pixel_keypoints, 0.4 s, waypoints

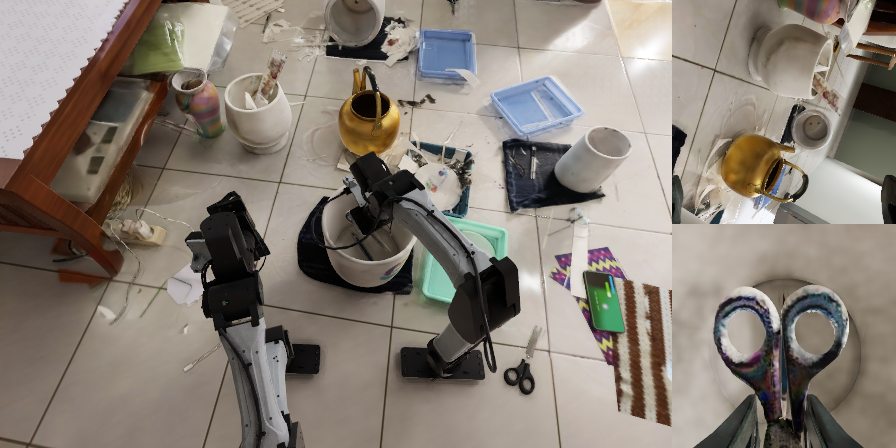R 76 -3 896, -14 24 96, 85 -46 24, 25. L -195 -17 751, -16 -55 82, -28 -77 -57, 97. Camera 971, -2 -47 -88

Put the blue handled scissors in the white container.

R540506594525523587531518580 L403541500393452497419522502
